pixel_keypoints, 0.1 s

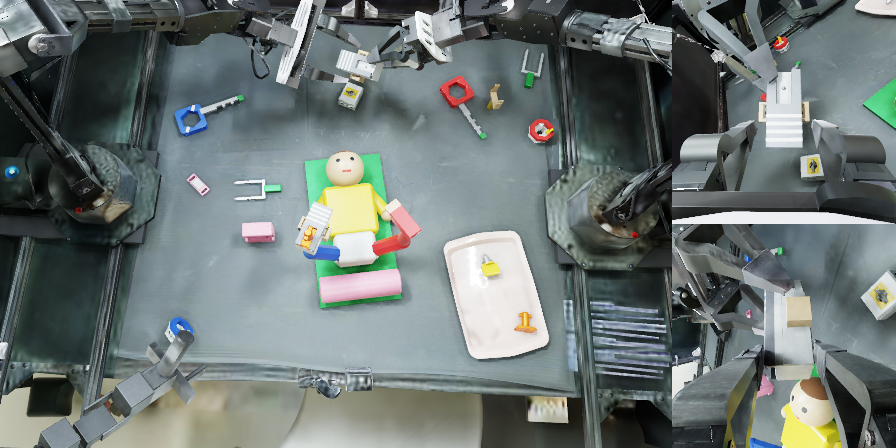R 72 -282 844, -85 10 52, 52 -3 85, 31. L 21 -286 868, 85 18 50, -33 92 23, 53. Camera 909, 1 -28 -96

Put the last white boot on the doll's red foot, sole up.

R608224500539254516544258485 L450220505502290505517225505
